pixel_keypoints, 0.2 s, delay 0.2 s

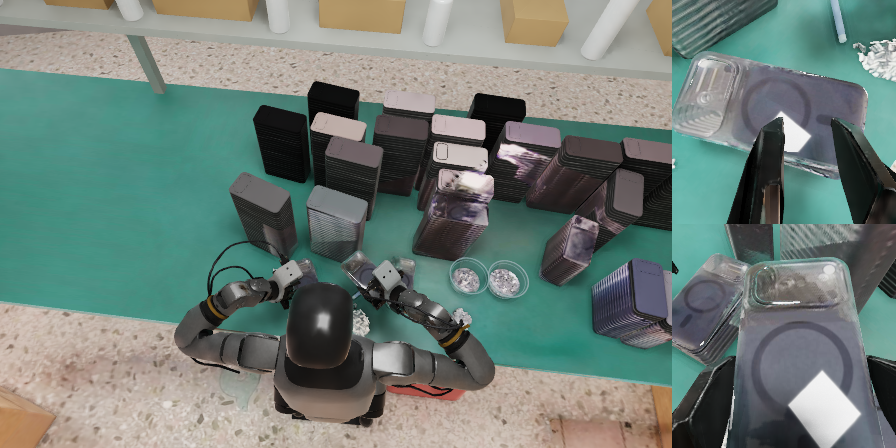R 91 143 1063, -54 -25 81, 74 -60 31, 74. L -97 171 1106, 59 6 80, 53 72 -44, 25. Camera 1171, 1 -50 -87

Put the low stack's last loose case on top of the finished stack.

R533606516495595518518567515 L394605468435605470425582472
